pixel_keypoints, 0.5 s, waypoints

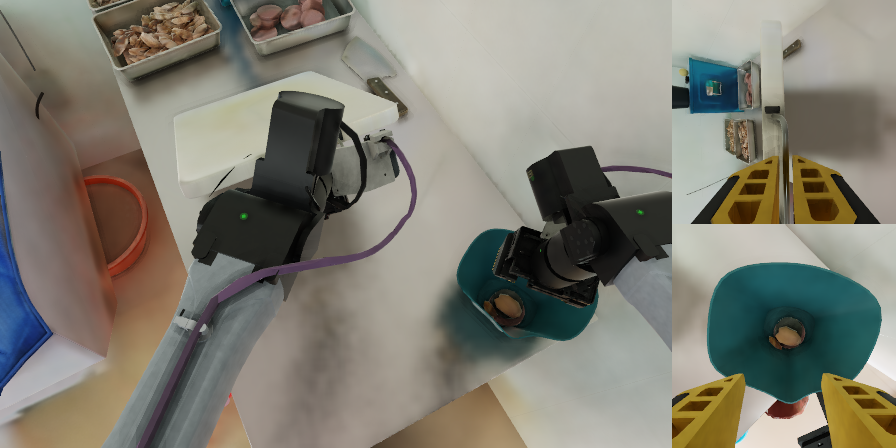R 271 70 626, 10 26 96, 92 35 -19, 56. L -22 -83 573, 11 -40 91, 28 89 36, 6. Camera 750, 0 -47 -88

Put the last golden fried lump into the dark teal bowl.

R736553468671560476732594473 L483530610505507593500487605
